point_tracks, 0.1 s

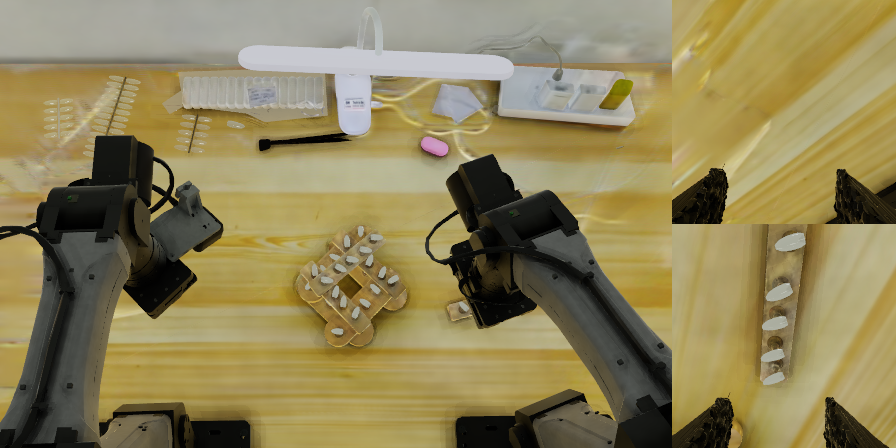R 181 91 903, 2 35 94, 35 88 -33, 47. L -216 70 874, 0 31 95, 72 66 -22, 54. Camera 967, 0 -30 -96
0: (498.4, 268.7, 0.790)
1: (469.0, 272.3, 0.914)
2: (491.0, 320.6, 0.892)
10: (132.4, 254.9, 0.760)
11: (179.1, 302.1, 0.866)
12: (139.1, 260.9, 0.882)

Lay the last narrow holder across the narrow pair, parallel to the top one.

0: (509.4, 269.7, 0.792)
1: (478.0, 268.4, 0.916)
2: (497.7, 318.1, 0.896)
10: (132.5, 254.8, 0.760)
11: (179.4, 302.1, 0.866)
12: (139.1, 260.6, 0.882)
